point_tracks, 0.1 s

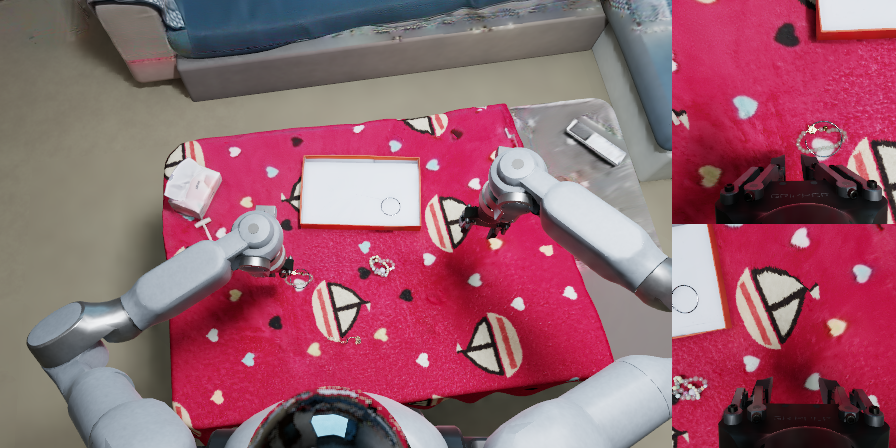R 304 21 1188, 2 34 94, 98 17 -8, 49. L -133 117 1265, 4 30 95, 100 4 -5, 17. Camera 1292, -2 -34 -94
0: (489.6, 214.0, 1.075)
1: (460.0, 231.1, 1.190)
2: (491.8, 236.7, 1.185)
10: (270.8, 262.7, 1.150)
11: (286.5, 275.1, 1.264)
12: (270.7, 274.4, 1.266)

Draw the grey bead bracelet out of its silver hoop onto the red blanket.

0: (490.1, 213.7, 1.074)
1: (460.2, 230.7, 1.190)
2: (492.4, 236.5, 1.184)
10: (273.2, 261.5, 1.163)
11: (287.8, 274.6, 1.276)
12: (272.4, 274.0, 1.277)
